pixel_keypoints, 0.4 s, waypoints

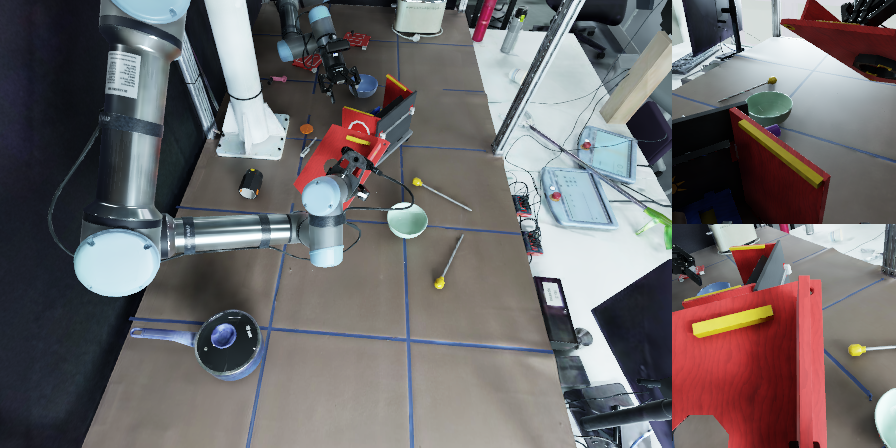R 52 -122 1025, 27 -22 94, 82 56 -11, 9. L 33 -440 1267, 30 95 2, -93 30 -20, 82. Camera 1024, 1 -57 -82

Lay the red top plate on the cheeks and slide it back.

R513408527518379507524385512 L500260456491307426525294402
